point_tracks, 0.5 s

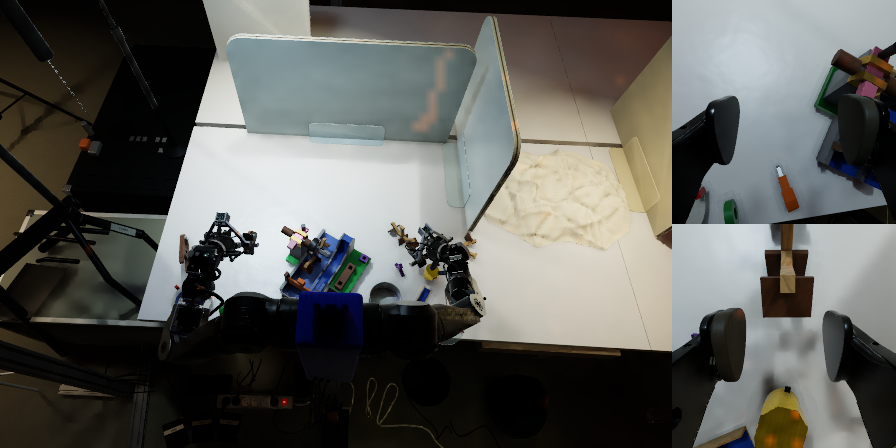R 270 74 1329, -37 -10 92, 83 -49 28, 53. L -273 34 1164, 21 -24 95, 98 4 -21, 70. Camera 1278, 1 -48 -88
0: (441.2, 252.9, 1.218)
1: (410.2, 252.6, 1.319)
2: (427.3, 241.3, 1.339)
10: (220.1, 248.5, 1.051)
11: (255.1, 236.8, 1.155)
12: (225.8, 235.4, 1.174)

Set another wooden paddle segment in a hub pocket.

0: (435.5, 250.3, 1.249)
1: (405.6, 250.4, 1.350)
2: (422.8, 239.4, 1.370)
10: (220.1, 248.5, 1.050)
11: (255.1, 236.8, 1.155)
12: (225.9, 235.4, 1.174)
